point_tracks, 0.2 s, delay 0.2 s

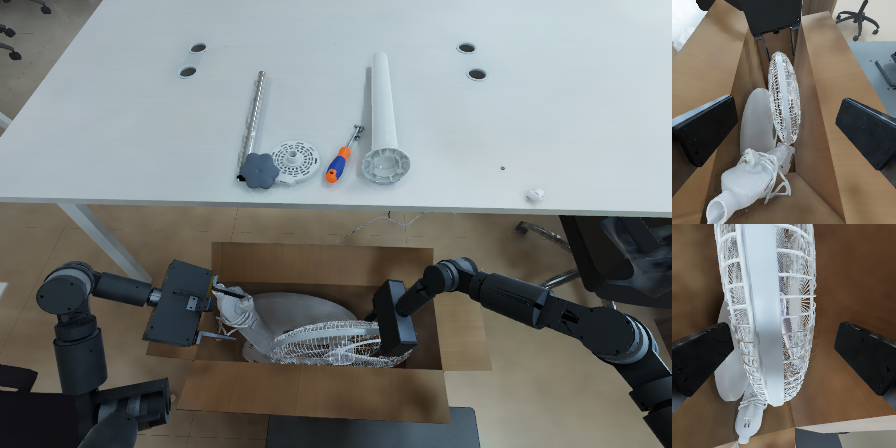R 96 294 867, -35 62 71, 8 77 -63, 86. L -228 205 734, 79 36 50, -9 87 -49, 86. Camera 1331, -1 -51 -86
0: (394.2, 316.8, 0.782)
1: (369.7, 316.9, 0.901)
2: (375.7, 356.6, 0.833)
10: (178.4, 302.8, 0.674)
11: (227.7, 340.9, 0.707)
12: (239.2, 293.0, 0.760)

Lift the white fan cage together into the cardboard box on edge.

0: (399.6, 312.0, 0.764)
1: (373.8, 312.4, 0.883)
2: (380.2, 352.8, 0.816)
